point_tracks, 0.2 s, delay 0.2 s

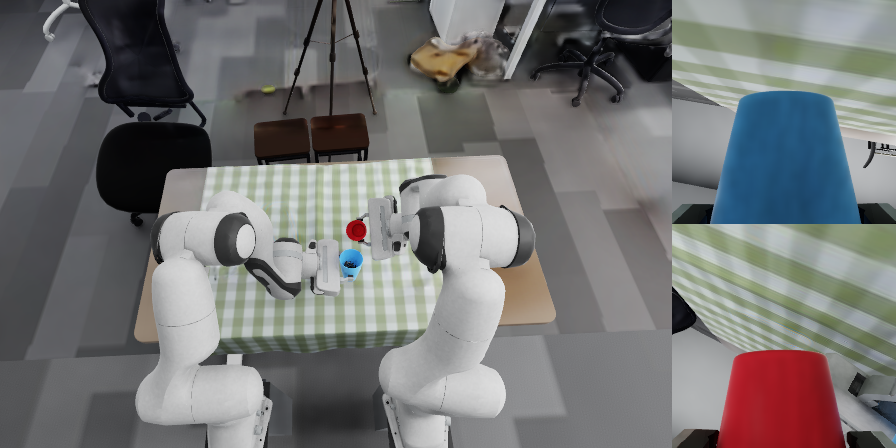R 81 21 1251, -91 8 40, 7 100 -5, 58. L 44 144 1256, 99 7 13, -3 -77 64, 64. Camera 1261, -2 -49 -87
0: (396.6, 227.4, 1.203)
1: (360.0, 218.4, 1.253)
2: (361.7, 242.3, 1.249)
10: (312.9, 266.0, 1.241)
11: (348.7, 257.4, 1.283)
12: (350.0, 278.9, 1.229)

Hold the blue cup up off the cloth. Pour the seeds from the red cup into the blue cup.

0: (393.9, 233.7, 1.291)
1: (359.1, 228.1, 1.339)
2: (360.0, 248.4, 1.310)
10: (311.6, 270.6, 1.263)
11: (346.8, 260.2, 1.299)
12: (348.3, 281.9, 1.255)
